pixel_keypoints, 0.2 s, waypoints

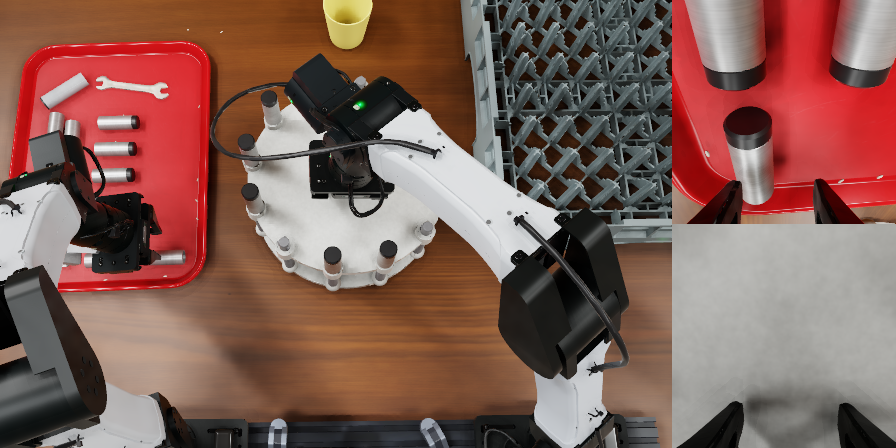R 12 -52 852, -8 20 98, 100 0 8, 47. L -260 29 900, 28 21 94, -3 -97 23, 35. Camera 915, 0 -30 -95

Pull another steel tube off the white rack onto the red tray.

R521417533489461529540460526 L275511439327491448322556456
